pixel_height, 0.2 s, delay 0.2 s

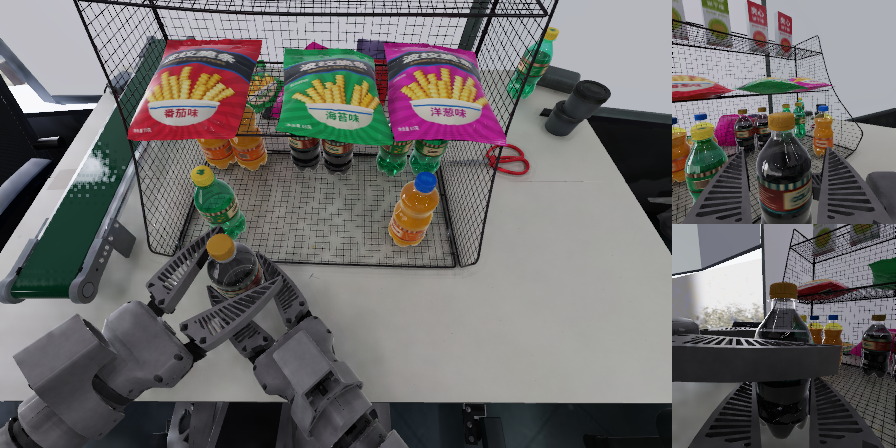R -136 420 172, -64 8 76, 76 0 65, 69. L -118 365 175, 64 6 77, 77 1 -64, 102. Camera 494, 0 85 53, 100 0 0

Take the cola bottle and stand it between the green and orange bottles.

R278244068501516500489 L199301124498500501505
